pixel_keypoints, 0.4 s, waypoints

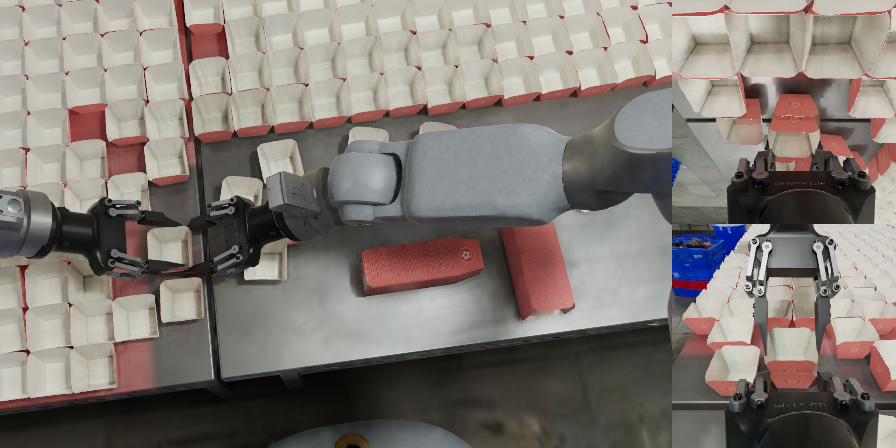R -203 37 1038, -83 27 49, -14 -95 30, 52. L -208 28 999, 70 13 70, -14 -94 30, 53. Camera 1031, 0 -30 -95

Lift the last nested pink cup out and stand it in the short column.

R420507500353578501350507500 L251509479336488480340563482
